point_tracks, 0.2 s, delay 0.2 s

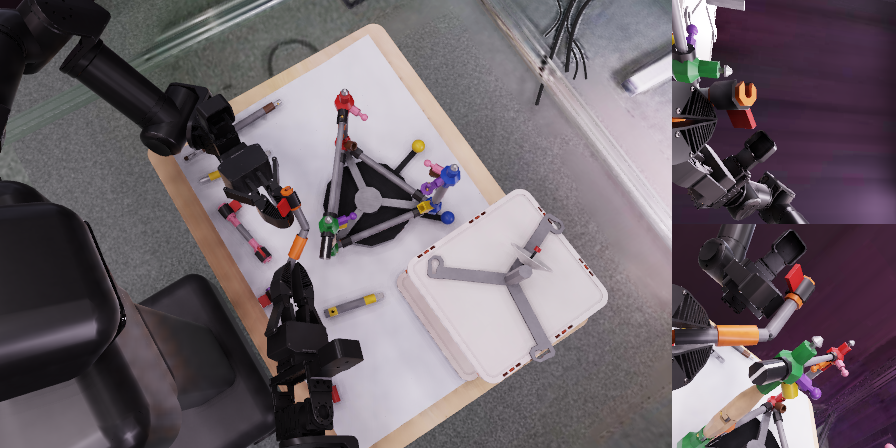R -74 78 906, -14 -87 47, 78 20 59, 13. L -81 -9 880, 58 67 -46, -81 55 -22, 0. Camera 1102, 0 -25 -97
0: (298.0, 343.4, 0.850)
1: (281.8, 270.2, 0.896)
2: (298.6, 273.1, 0.916)
10: (246.5, 170.8, 0.935)
11: (279.6, 221.9, 0.878)
12: (290.1, 215.0, 0.882)

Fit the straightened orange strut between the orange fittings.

0: (298.0, 343.4, 0.850)
1: (285.2, 270.8, 0.900)
2: (295.4, 272.5, 0.912)
10: (261.2, 159.4, 0.939)
11: (286.0, 212.0, 0.875)
12: (297.4, 208.3, 0.883)
